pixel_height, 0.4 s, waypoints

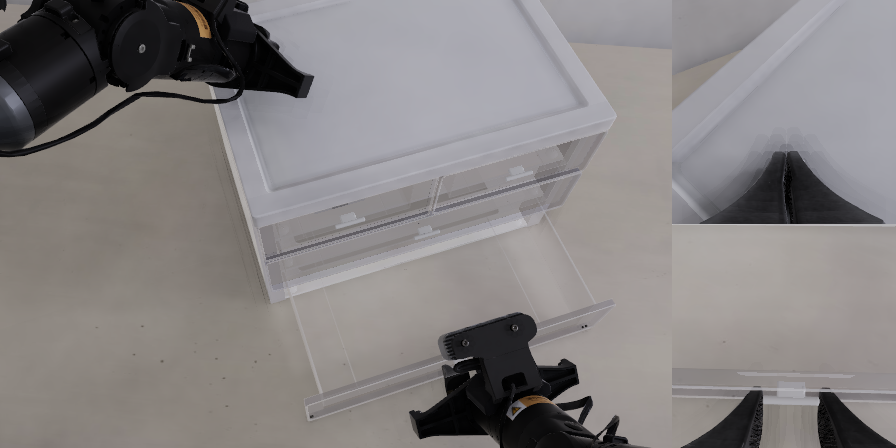R 135 659 187, -20 79 58, 95 1 31, 28. L -67 455 438, 38 71 60, 85 0 -53, 0. Camera 697, 0 88 48, 100 0 0

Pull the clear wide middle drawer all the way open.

R466367041501500499518 L266056238497500502500
